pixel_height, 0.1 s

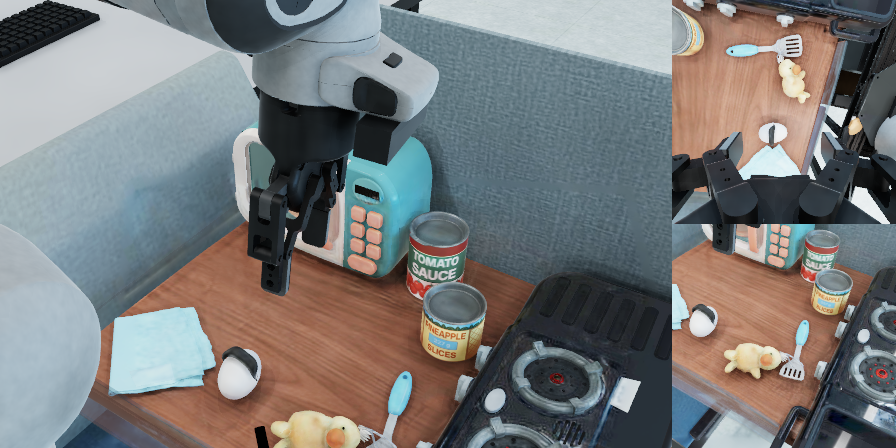R -33 419 516, -10 99 -7, -38 -10 -92, 70. Camera 613, 0 60 80, 100 0 0

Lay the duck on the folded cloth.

R304326134499491506501
